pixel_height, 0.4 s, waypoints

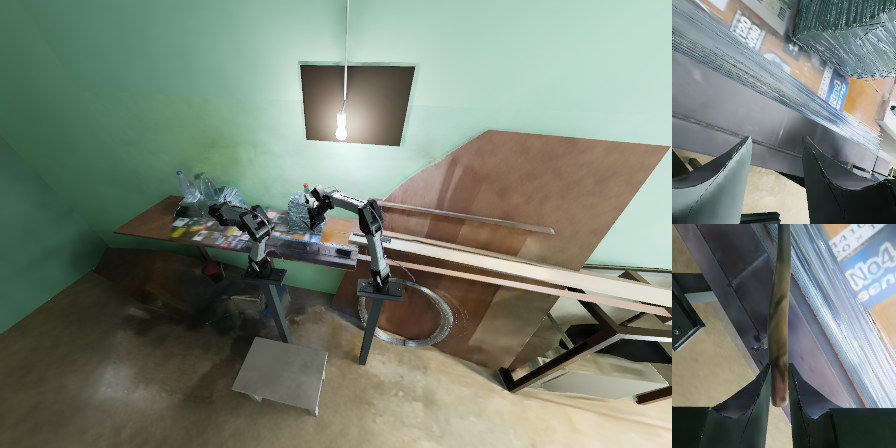R -132 753 893, -57 80 17, 67 34 67, 12. L -460 747 897, 33 59 74, 74 -65 18, 38. Camera 934, 0 63 77, 100 0 0

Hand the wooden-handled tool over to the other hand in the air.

R310228177499501499488 L264225201494497479501
